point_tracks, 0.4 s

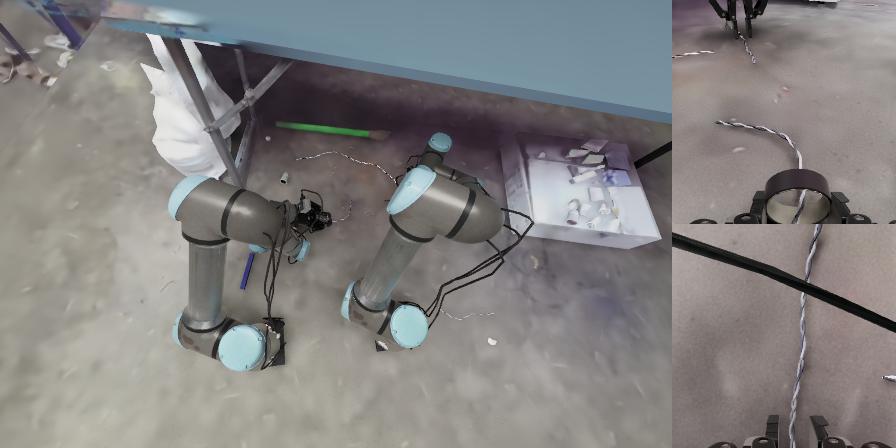R 347 -161 1228, -5 40 92, -53 -79 31, 24. L -36 -19 1145, 78 12 62, 16 91 -39, 44. Camera 1068, 5 -40 -92
0: (422.1, 173.2, 1.118)
1: (416.0, 192.0, 1.222)
2: (410.0, 184.7, 1.235)
10: (303.1, 215.5, 1.071)
11: (328.6, 226.5, 1.133)
12: (326.3, 212.7, 1.158)

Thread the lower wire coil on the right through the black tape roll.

0: (421.3, 174.2, 1.124)
1: (415.4, 192.8, 1.227)
2: (409.3, 185.6, 1.241)
10: (303.0, 215.5, 1.072)
11: (327.9, 222.2, 1.141)
12: (327.0, 216.9, 1.150)
